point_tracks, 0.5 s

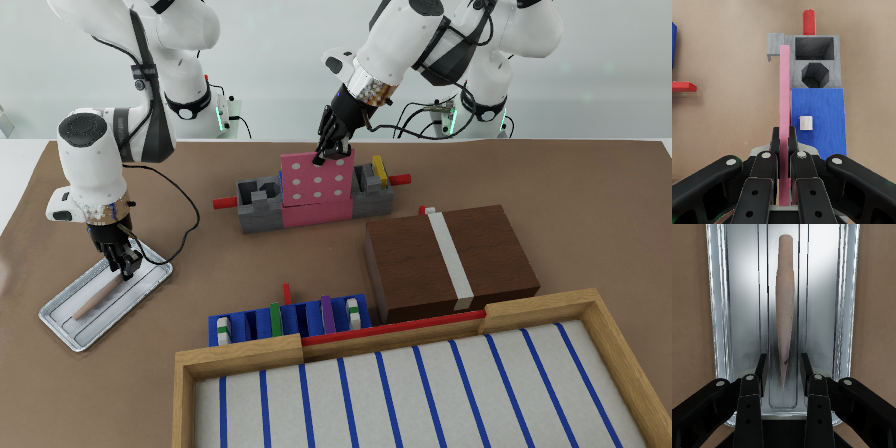R -441 95 964, -14 72 68, -80 -49 35, 35. L -33 -130 917, -48 60 64, -18 -78 59, 8. Camera 860, 0 -60 -80
0: (110.9, 228.5, 0.882)
1: (130.2, 277.2, 0.954)
2: (113.1, 263.2, 0.973)
10: (349.7, 111.7, 0.840)
11: (317.9, 152.7, 0.925)
12: (320.2, 162.7, 0.908)

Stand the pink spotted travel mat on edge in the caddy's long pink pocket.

0: (106.6, 208.4, 0.852)
1: (127.3, 260.4, 0.923)
2: (109.8, 246.5, 0.943)
10: (353.1, 115.3, 0.850)
11: (321.4, 157.3, 0.932)
12: (323.1, 164.4, 0.920)
